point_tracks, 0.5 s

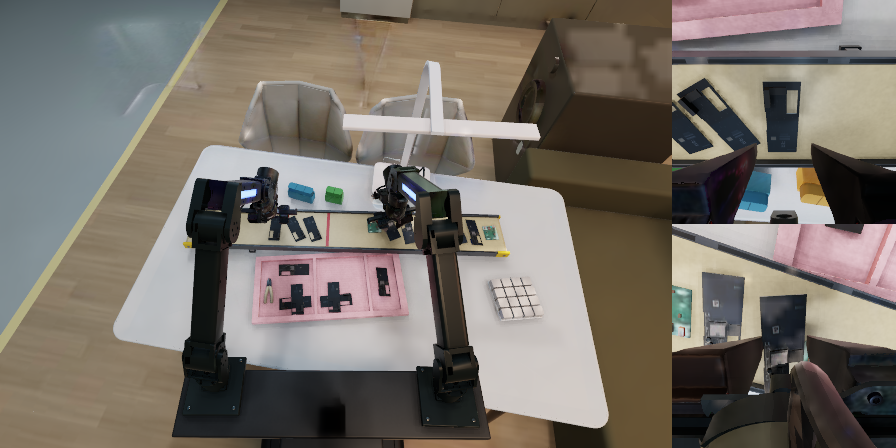R 178 14 1167, 1 54 84, -96 24 -14, 36. L -204 -10 1169, 0 31 95, -100 -3 1, 47. Camera 1073, 0 -55 -84
0: (396.4, 206.5, 1.066)
1: (399.8, 226.3, 1.171)
2: (383.4, 230.5, 1.163)
10: (265.6, 207.6, 1.055)
11: (262.1, 220.7, 1.169)
12: (282.9, 221.3, 1.168)

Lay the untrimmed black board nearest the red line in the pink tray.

0: (367.5, 221.6, 1.021)
1: (367.6, 238.1, 1.131)
2: (361.7, 248.5, 1.111)
10: (265.6, 207.5, 1.055)
11: (262.1, 220.6, 1.169)
12: (282.9, 221.3, 1.168)
